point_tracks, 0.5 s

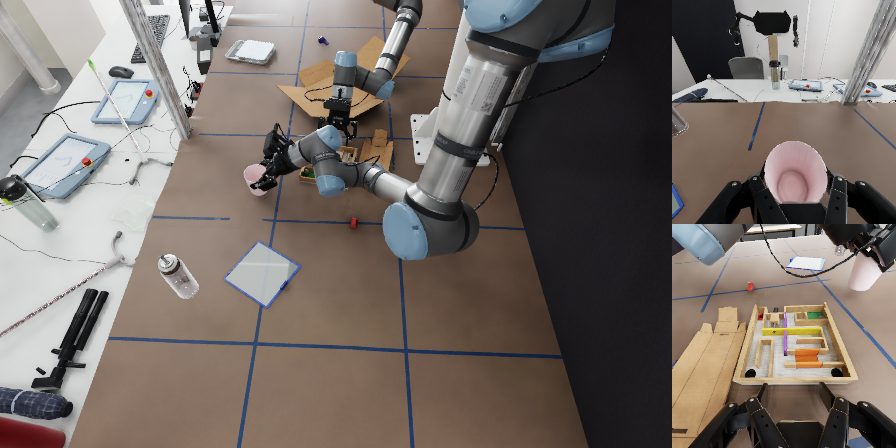R -2 -285 1426, -12 93 33, -98 -17 13, 79. L -265 -150 1248, -82 30 49, 4 -82 57, 75. Camera 1020, -1 -57 -82
0: (339.5, 113.7, 1.386)
1: (348.5, 149.0, 1.420)
2: (322.3, 145.1, 1.433)
10: (282.0, 163.8, 1.188)
11: (256.7, 167.0, 1.275)
12: (251.9, 189.1, 1.220)

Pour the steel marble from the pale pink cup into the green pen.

0: (339.5, 113.7, 1.386)
1: (348.5, 149.1, 1.420)
2: (322.3, 145.0, 1.433)
10: (282.0, 165.2, 1.194)
11: (256.0, 172.8, 1.269)
12: (253.2, 185.6, 1.238)
